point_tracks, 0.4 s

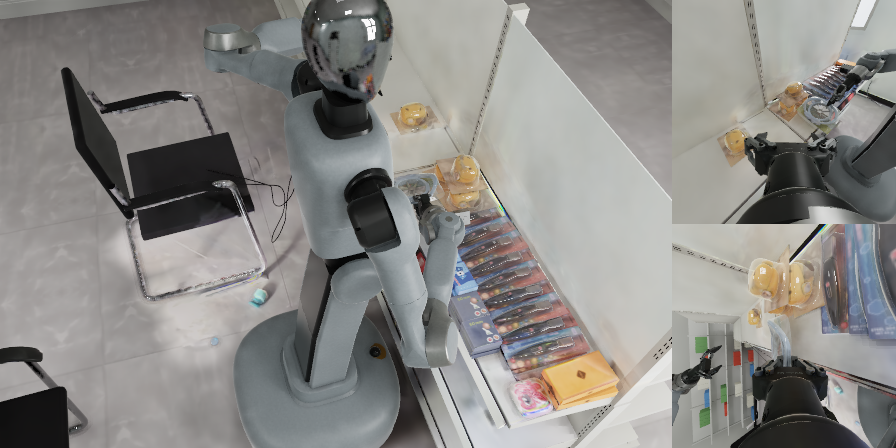R 243 -75 1854, -17 -31 94, 11 94 33, 17. L 128 -385 1935, 66 69 29, -46 68 -57, 102. Camera 1432, 0 -65 -76
0: (426.6, 210.7, 1.742)
1: (414.3, 194.0, 1.848)
2: (415.1, 205.3, 1.860)
10: (351.5, 76.1, 1.900)
11: (367.6, 115.4, 1.900)
12: (383.7, 94.1, 1.970)

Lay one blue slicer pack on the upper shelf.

0: (425.8, 214.5, 1.762)
1: (413.6, 199.5, 1.871)
2: (414.3, 208.5, 1.880)
10: (351.4, 76.2, 1.900)
11: (367.5, 115.5, 1.900)
12: (383.6, 94.2, 1.970)
